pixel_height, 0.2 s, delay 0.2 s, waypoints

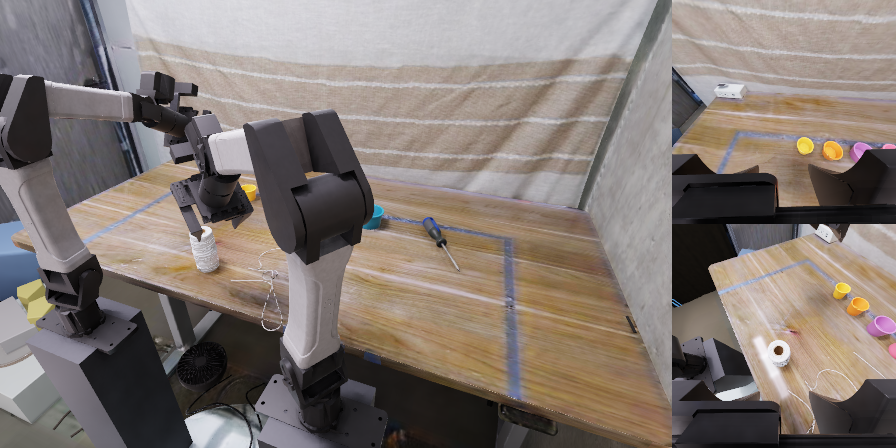R -244 400 621, -43 73 53, 78 0 62, 74. L -376 347 949, 22 49 84, 97 -1 -25, 74. Camera 539, 0 53 85, 100 0 0

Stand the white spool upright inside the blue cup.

R210228135503502502501 L200150193499501501500
